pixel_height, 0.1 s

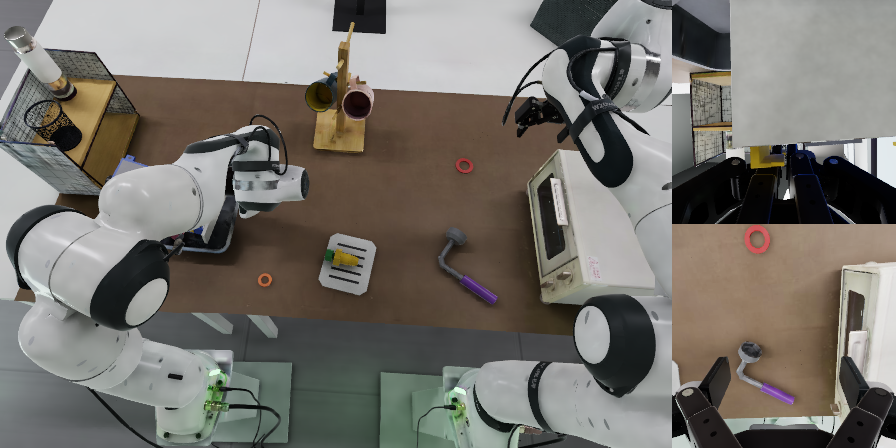R 465 726 548, -4 100 2, 99 4 -14, 87. L -378 910 541, -92 32 23, -25 -3 -97, 6. Camera 1045, 1 91 41, 100 -1 0

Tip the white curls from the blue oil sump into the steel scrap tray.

L194169161511500526494
